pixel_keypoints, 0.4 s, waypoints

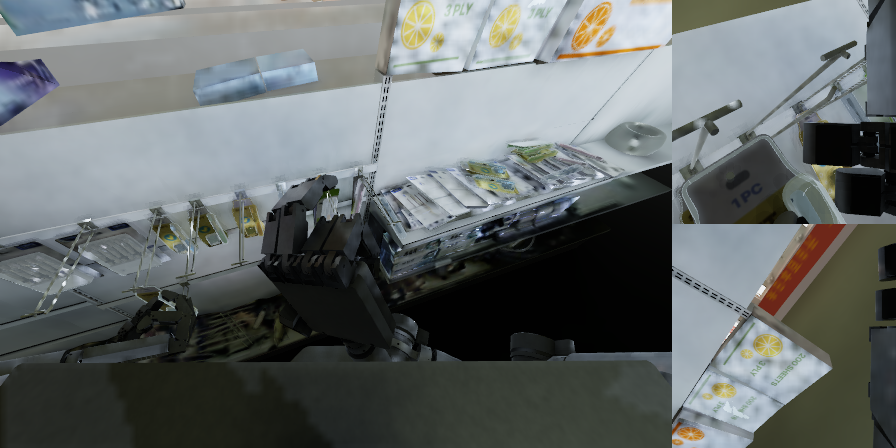R -15 -2 370, 25 -70 68, -27 62 74, 76, tips -106 -35 153, -146 -115 151, -125 -136 151, -51 -80 42, -34 -101 42. L -421 184 569, -19 -82 54, 96 -26 -5, 16, tips -108 61 137, -110 88 131, -75 92 132, -47 84 40, -28 103 41. Base. Camera 687, 0 -64 -77

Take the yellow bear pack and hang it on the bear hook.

R465595500499469505485522495t500500500i500500500m500500500r500500499l500500500 L322683519339602517328607517t500500500i500500501m500500500r500500500 B500500500
